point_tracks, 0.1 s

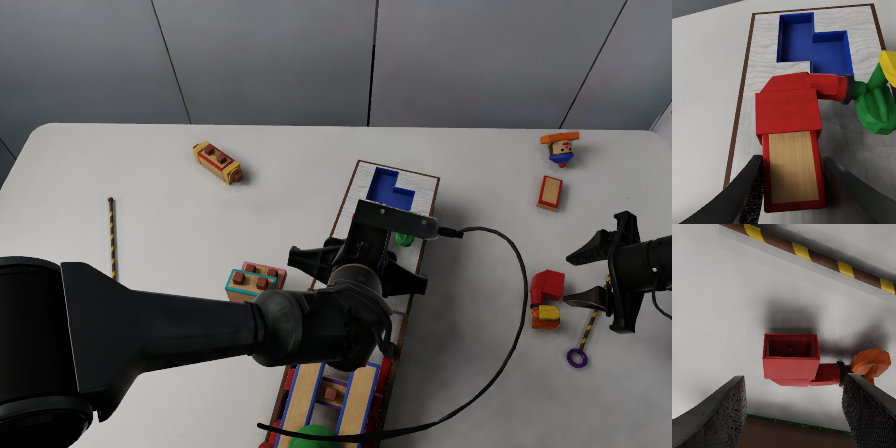R 340 79 692, -44 28 85, -27 86 -43, 55. L 31 38 649, 8 -22 97, 98 19 -4, 31. Camera 665, 0 -58 -81
0: (663.4, 261.7, 0.589)
1: (579.3, 256.4, 0.708)
2: (575.8, 305.1, 0.676)
10: (355.5, 283.6, 0.533)
11: (378.5, 256.5, 0.648)
12: (340.7, 249.0, 0.650)

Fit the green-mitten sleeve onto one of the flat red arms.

0: (644.3, 267.0, 0.611)
1: (566.4, 260.3, 0.730)
2: (561.5, 307.1, 0.698)
10: (356.1, 288.5, 0.543)
11: (373.7, 260.4, 0.659)
12: (346.1, 254.5, 0.660)
